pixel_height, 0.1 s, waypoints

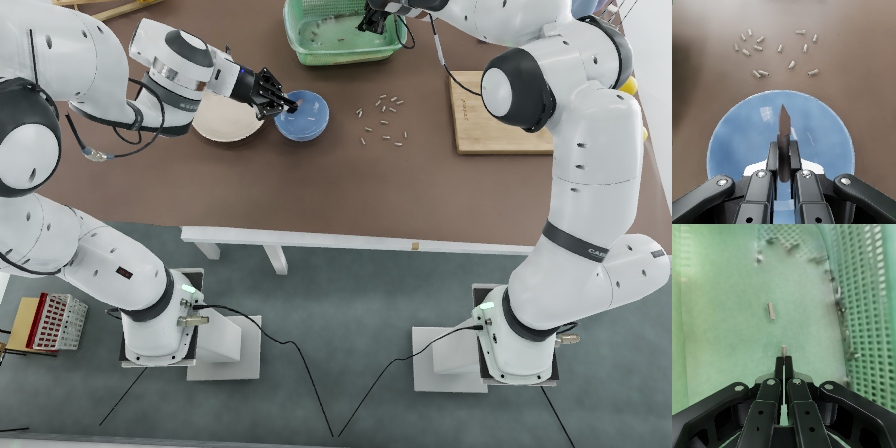R 72 882 912, -41 89 20, -3 -23 97, 4. L -105 835 622, 76 65 3, 4 -1 -100, 11. Camera 923, 0 93 37, 100 0 0

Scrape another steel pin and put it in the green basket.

R362030027503501494497 L291107088500500501489
